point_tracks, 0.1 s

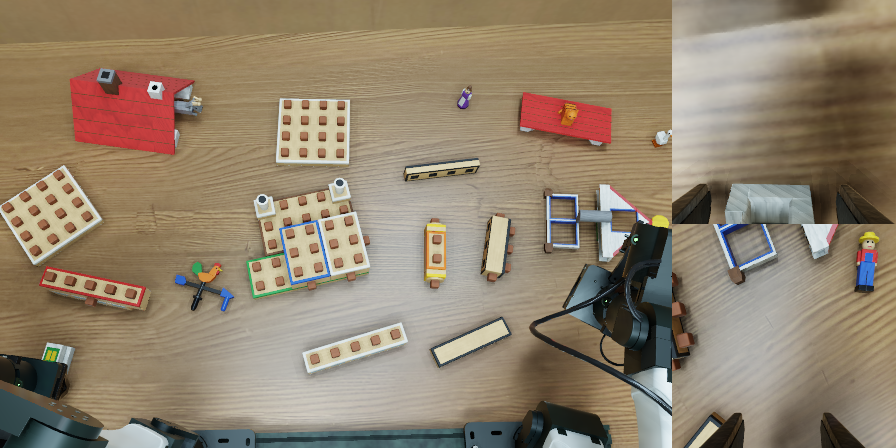R 347 95 748, 19 -4 98, 88 44 -15, 32. L -436 244 855, 0 33 94, -99 -13 5, 50. Camera 906, 0 -34 -94
0: (627.2, 313.1, 0.630)
1: (579.9, 286.6, 0.752)
2: (617.7, 304.9, 0.744)
10: (3.2, 380.2, 0.742)
11: (25.1, 382.3, 0.857)
12: (69.9, 389.0, 0.854)

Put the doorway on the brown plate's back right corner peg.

0: (627.3, 313.2, 0.630)
1: (580.0, 286.7, 0.752)
2: (617.7, 304.9, 0.744)
10: (5.9, 380.4, 0.743)
11: (27.3, 382.4, 0.858)
12: (72.5, 389.5, 0.855)
